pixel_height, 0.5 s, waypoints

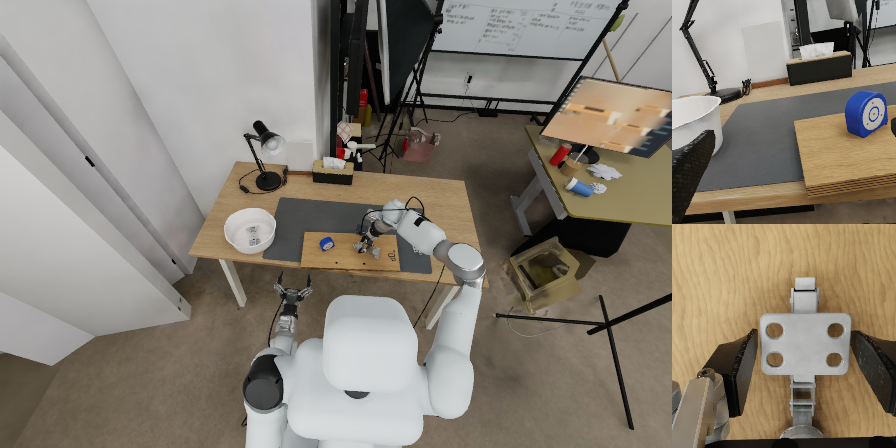R 137 1117 742, -34 94 7, 21 0 98, 59. L -142 1026 557, 6 1 100, 99 9 -6, 100. Camera 1162, 2 79 62, 100 -2 0

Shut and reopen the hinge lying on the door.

R360247045501500501448
